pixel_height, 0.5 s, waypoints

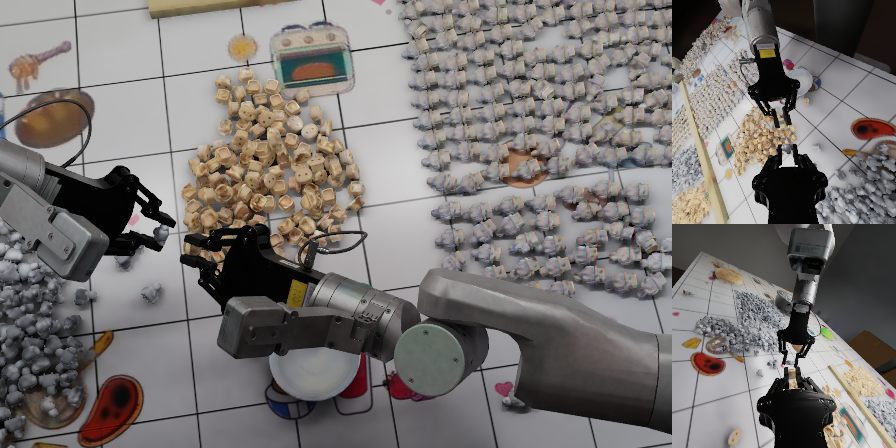R -131 763 234, -88 25 42, 26 -49 83, 13. L -180 785 264, 66 74 -6, -49 37 -79, 20. Camera 894, 0 95 33, 100 0 0

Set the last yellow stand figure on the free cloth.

R198251131500500500487 L178237115500500500480
